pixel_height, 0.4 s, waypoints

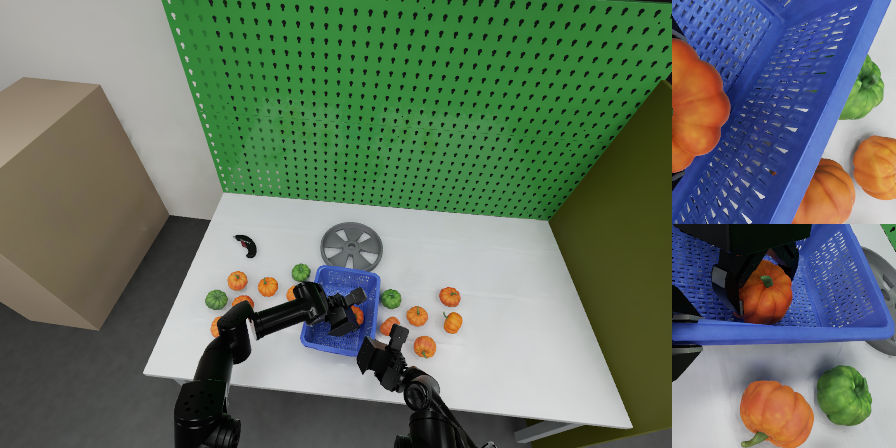R 162 1177 444, -20 70 68, 90 40 -16, 15. L 104 1234 563, 50 85 18, 34 0 -94, 82. Camera 1280, 2 76 64, 100 -3 0

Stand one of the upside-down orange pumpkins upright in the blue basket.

R372342104500500500485 L355319029499500500489
